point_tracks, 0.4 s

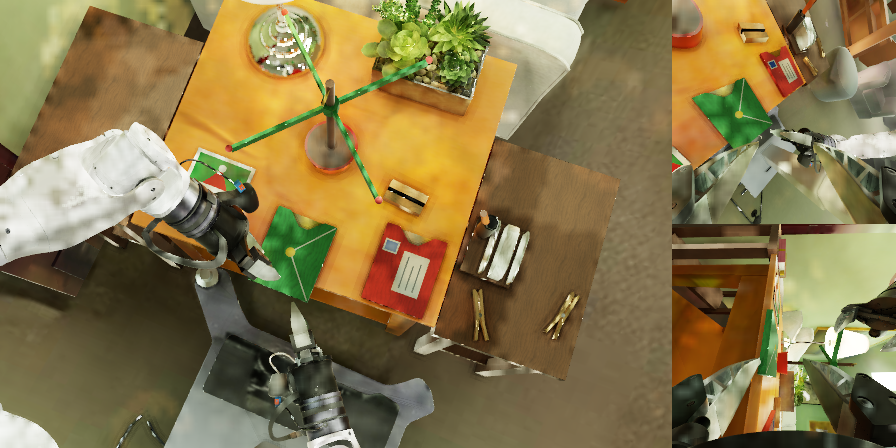R -64 158 1298, -27 -92 28, -2 -28 -96, 65. L -116 62 1174, 55 47 69, 44 53 -72, 71. Camera 1336, 0 -22 -98
0: (318.0, 377.5, 1.264)
1: (302.0, 315.6, 1.338)
2: (298.7, 307.8, 1.257)
10: (214.7, 227.7, 1.091)
11: (275.0, 278.7, 1.141)
12: (254.1, 246.7, 1.207)

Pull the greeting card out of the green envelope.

0: (318.0, 377.5, 1.264)
1: (302.0, 315.6, 1.338)
2: (298.8, 307.9, 1.257)
10: (196.2, 235.6, 1.070)
11: (256.8, 294.6, 1.099)
12: (247.2, 261.7, 1.173)
